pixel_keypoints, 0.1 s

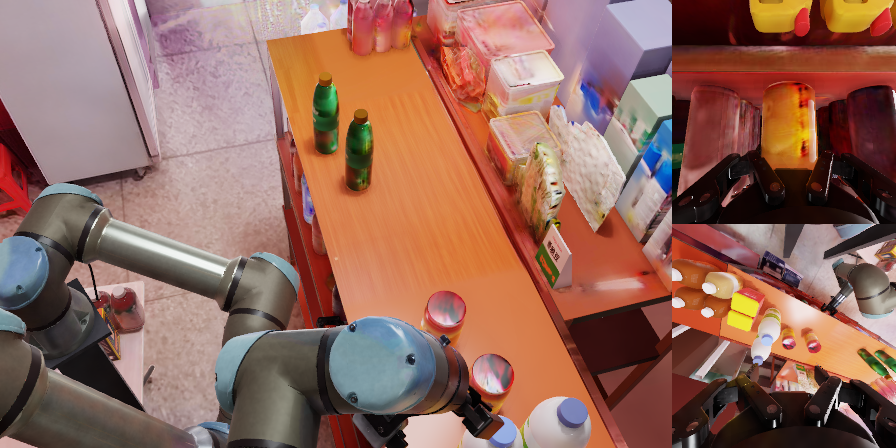R 148 192 771, 37 27 89, -62 -64 45, 88. L 62 290 1588, 94 -7 32, -25 -78 58, 72. Camera 1539, 0 -59 -80

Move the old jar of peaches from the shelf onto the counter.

L477672481521649474526677488
